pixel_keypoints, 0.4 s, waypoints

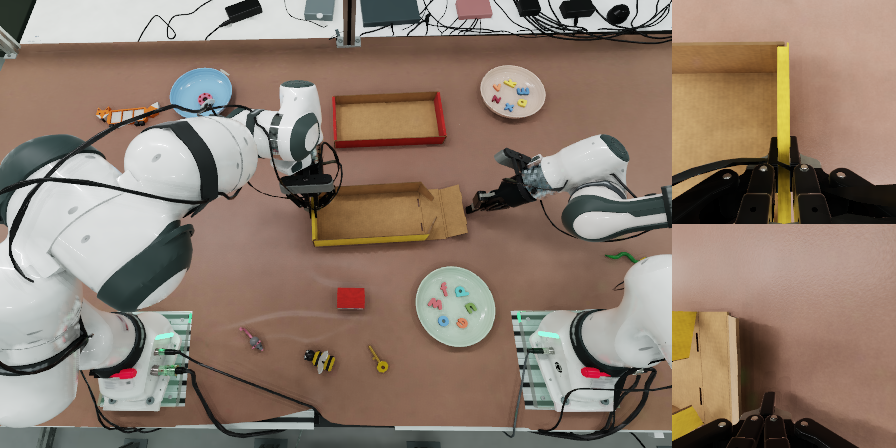R 375 -40 971, -53 30 79, 85 14 52, 0. L -62 -31 955, 4 74 67, -100 5 1, 10. Camera 938, -2 -33 -94

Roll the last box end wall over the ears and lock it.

R665456500624479499628480499 L473429500474484500481483500
